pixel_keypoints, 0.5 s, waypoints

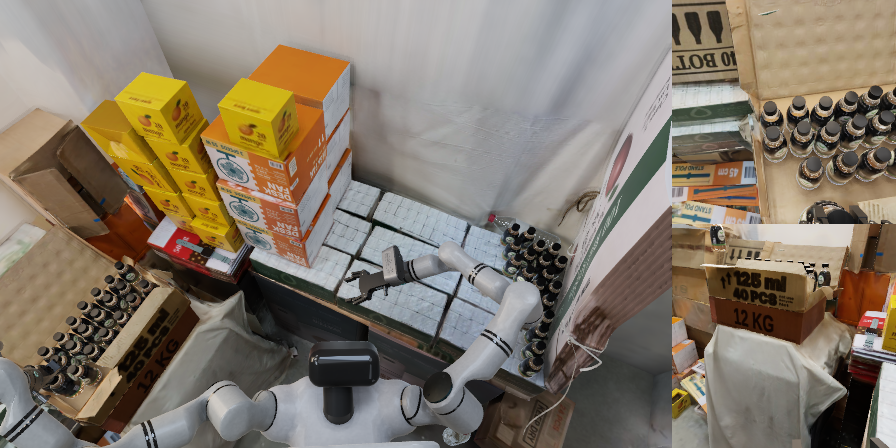R 42 192 1191, -81 33 48, -3 -84 54, 60. L -665 356 944, -31 27 91, 58 -70 41, 25. Camera 1303, -2 -54 -84

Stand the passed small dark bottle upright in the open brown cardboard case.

R550581500515615502514581498 L183738495206728489200740499
